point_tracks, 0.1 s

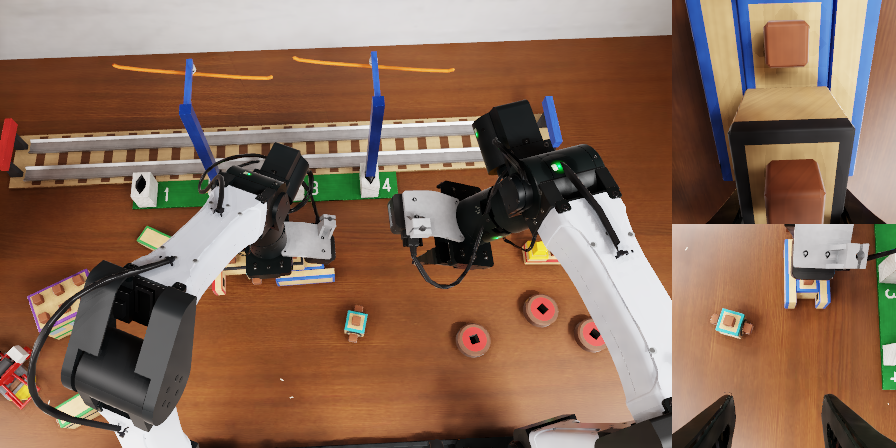R 110 26 730, -55 30 78, -7 -95 32, 44. L -100 58 896, 0 38 93, 8 92 -37, 32. Camera 899, 0 -37 -93
0: (489.6, 215.0, 0.636)
1: (422.7, 267.5, 0.719)
2: (417.0, 220.9, 0.740)
10: (265.2, 233.2, 0.785)
11: (274.3, 275.4, 0.887)
12: (273.2, 245.0, 0.906)

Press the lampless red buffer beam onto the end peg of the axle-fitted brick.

0: (489.5, 214.8, 0.636)
1: (422.7, 267.6, 0.719)
2: (416.9, 220.5, 0.740)
10: (265.0, 232.1, 0.783)
11: (274.5, 279.1, 0.882)
12: (273.0, 239.6, 0.907)
